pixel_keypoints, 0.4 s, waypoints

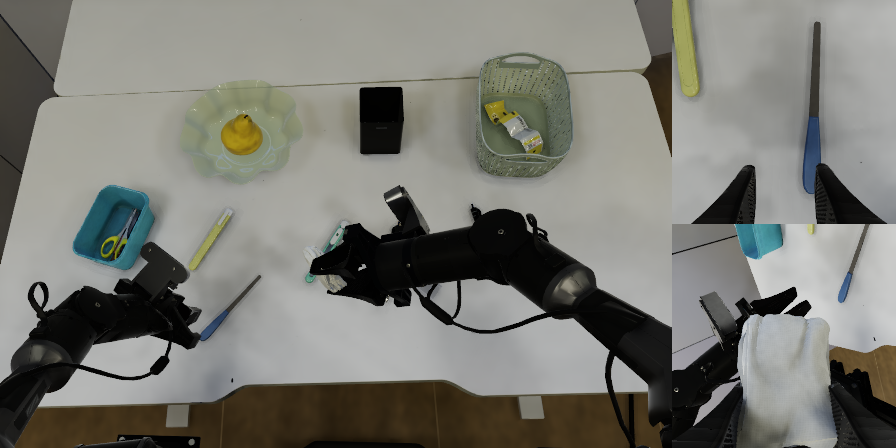R -7 64 695, -85 18 49, 48 62 61, 37. L -228 128 837, 30 8 95, 80 52 -29, 28. Camera 887, -5 -41 -91

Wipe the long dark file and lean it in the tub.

R582555500490569517498582484 L312654500375657498351626500
